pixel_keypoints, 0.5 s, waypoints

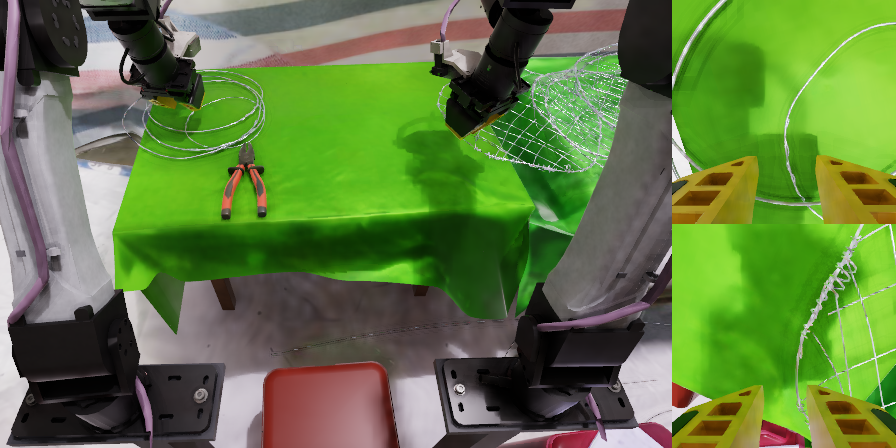R 204 -148 632, -12 53 84, 81 -43 39, 25. L -275 -216 726, 3 33 94, 99 12 -7, 33. Camera 473, 3 -63 -78

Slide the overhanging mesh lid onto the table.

R663283532619381530637368526 L323269534367338529336333529
